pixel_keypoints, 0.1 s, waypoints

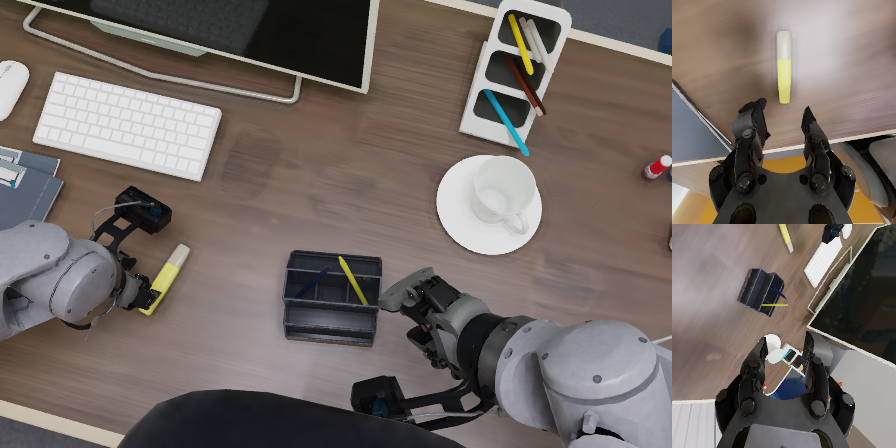R 71 86 674, -48 -15 86, -38 -85 -36, 49. L -279 89 952, 7 16 98, 87 47 -14, 45. Camera 1034, 0 -27 -96

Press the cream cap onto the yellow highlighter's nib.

R651682502583672503557583501 L262580475320608478278571478
